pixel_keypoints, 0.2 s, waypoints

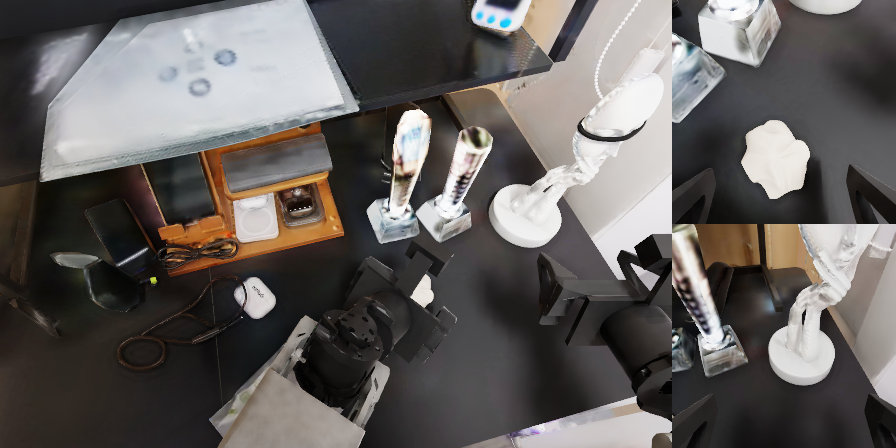R 284 44 462, 0 -59 81, 100 -2 -1, 89. L 104 95 548, 49 -12 86, 75 56 -35, 82. Camera 562, 0 -53 -85

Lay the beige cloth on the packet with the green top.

R816688495 L543642511608634511550569508
